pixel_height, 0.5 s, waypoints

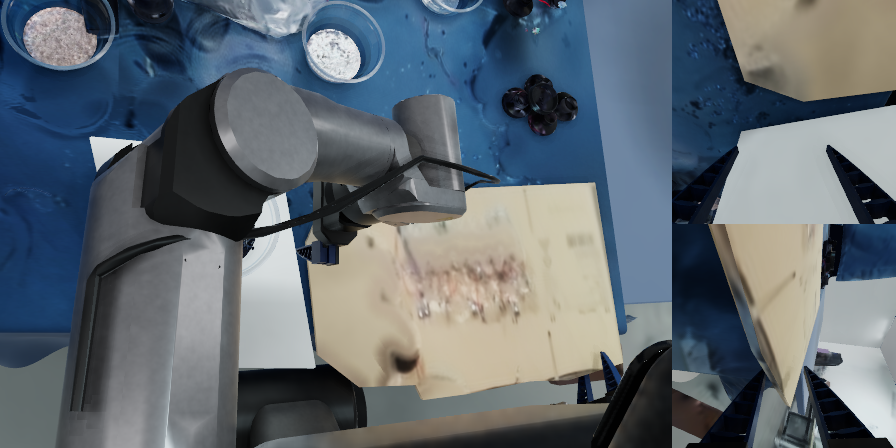R 756 826 -71, 23 38 90, 8 -93 37, 44. L 189 752 157, -20 98 0, 0 0 -100, 101. Camera 834, 30 94 18, 95 -31 0

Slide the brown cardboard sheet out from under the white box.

R591393020501500501506 L331207133501499486500
